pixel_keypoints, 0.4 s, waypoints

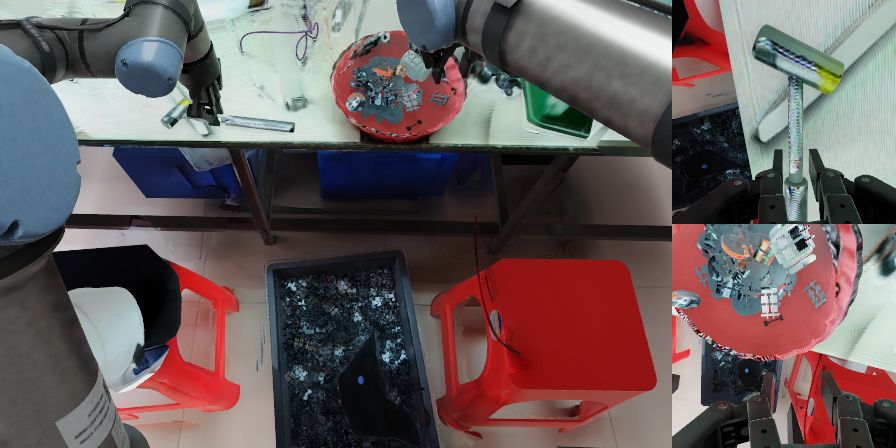R 181 -240 747, 2 42 91, 97 -24 9, 39. L -230 -208 901, 1 42 91, 14 -90 41, 22. Camera 1463, -1 -42 -91

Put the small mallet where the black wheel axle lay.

R631180500597280500630269500 L360259477382309485373348475
